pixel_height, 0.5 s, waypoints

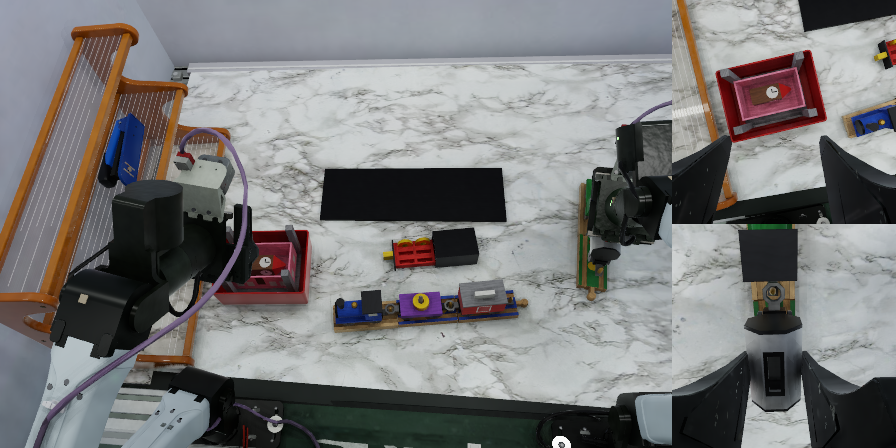R 337 779 408, 14 87 47, 97 -3 -24, 40. L -227 644 349, 21 64 74, 96 -1 -26, 70. Camera 865, -10 86 50, 99 12 0

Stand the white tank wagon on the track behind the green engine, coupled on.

R602237073499501501460 L229245221500500500501
